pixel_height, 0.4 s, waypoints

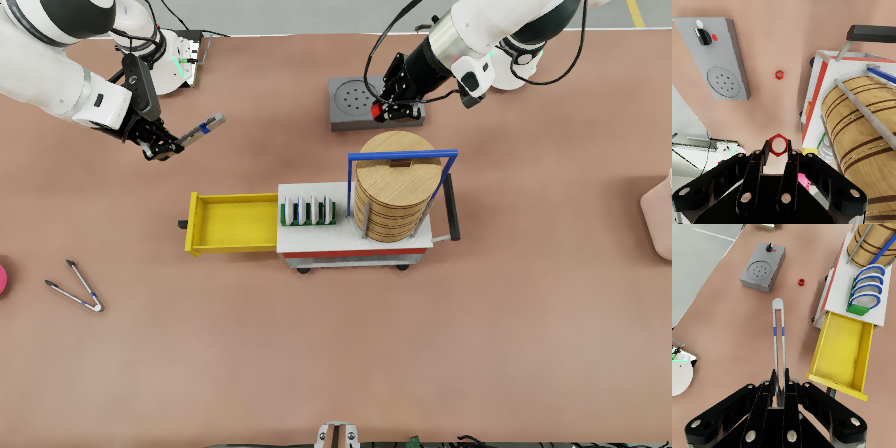R -349 657 424, 33 93 15, 39 1 -92, 16. L 76 611 470, -53 85 1, 8 6 -99, 32. Camera 933, -2 94 35, 100 2 0

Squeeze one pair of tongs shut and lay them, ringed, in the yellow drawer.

R176146280499504500484 L342102334509484517468
